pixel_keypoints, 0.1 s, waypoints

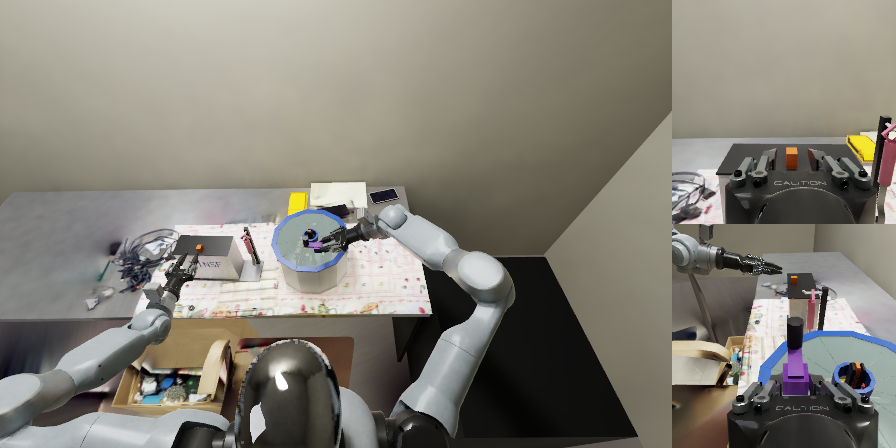R -62 82 1106, -84 31 45, 5 -77 64, 30. L -519 110 1118, 5 -63 78, 100 2 -4, 39. Camera 1164, -2 -64 -77

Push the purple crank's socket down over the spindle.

R510502532483517543483511526 L342583500366546500347545500
